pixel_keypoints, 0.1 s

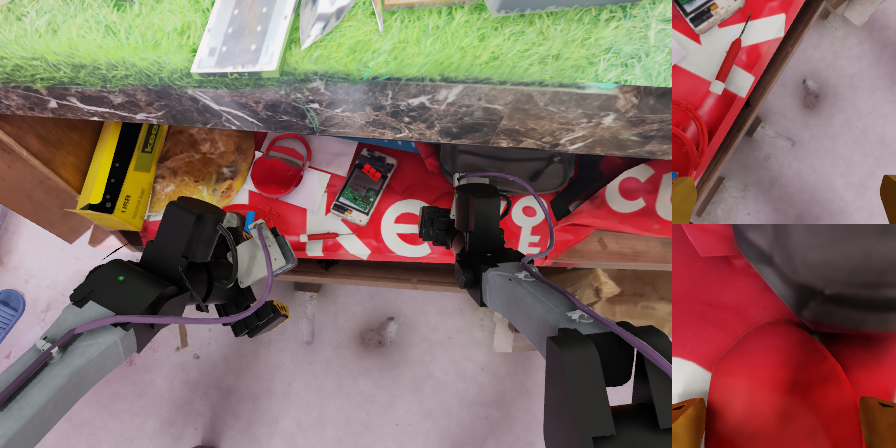R 216 -16 808, 6 -35 94, 100 7 -4, 74. L -103 83 654, 52 8 85, 45 82 -36, 92. Camera 760, 0 -37 -93

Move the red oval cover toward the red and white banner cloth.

R636520461597478466644482467 L366591494443634501410534497
